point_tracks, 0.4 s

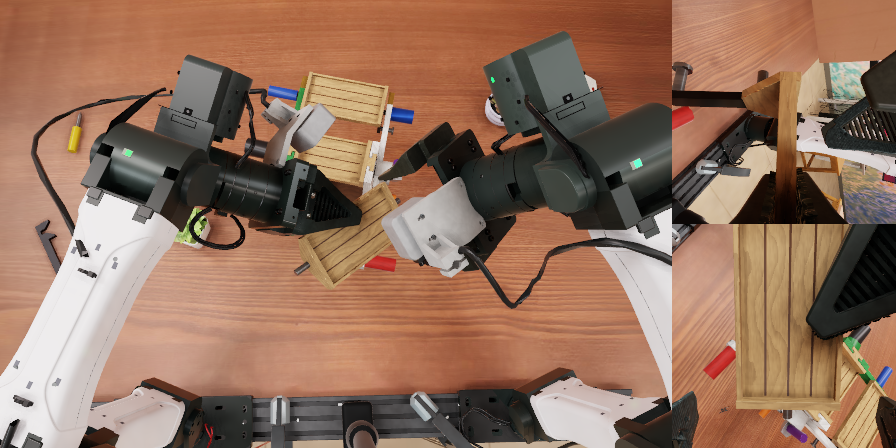R 76 -15 580, -62 18 76, -50 -84 -21, 83. L 12 -6 594, 87 25 43, 45 -3 -89, 7. Camera 880, -1 -30 -95
0: (510.0, 182.2, 0.489)
1: (433.2, 251.1, 0.591)
2: (386.1, 166.2, 0.570)
10: (239.7, 186.2, 0.543)
11: (353.0, 217.4, 0.582)
12: (341.0, 218.4, 0.606)

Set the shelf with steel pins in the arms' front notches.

0: (509.8, 182.2, 0.489)
1: (433.0, 251.1, 0.591)
2: (385.9, 166.3, 0.569)
10: (241.8, 182.9, 0.547)
11: (352.1, 214.4, 0.590)
12: (343.1, 215.3, 0.608)
